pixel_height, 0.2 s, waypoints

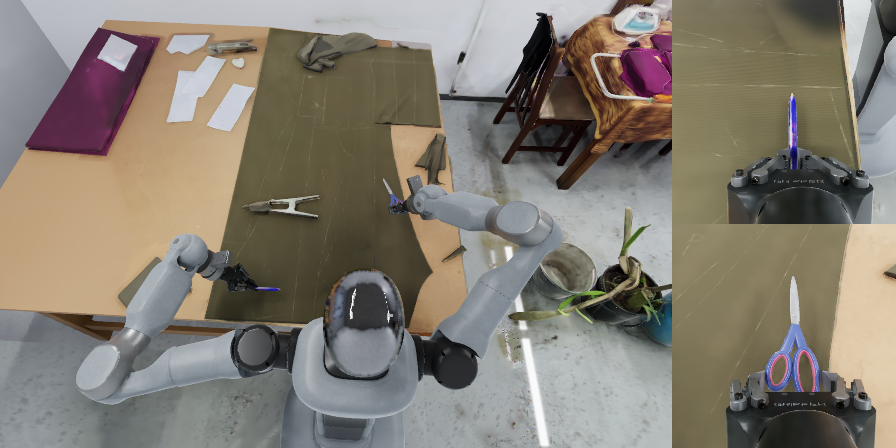R 244 1210 784, -17 87 47, 94 0 34, 66. L -264 1208 457, 50 87 -1, -3 0 -100, 10. Camera 1267, 1 86 51, 100 -1 0

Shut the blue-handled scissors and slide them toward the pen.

R394209056500491500458 L260284060500500500490
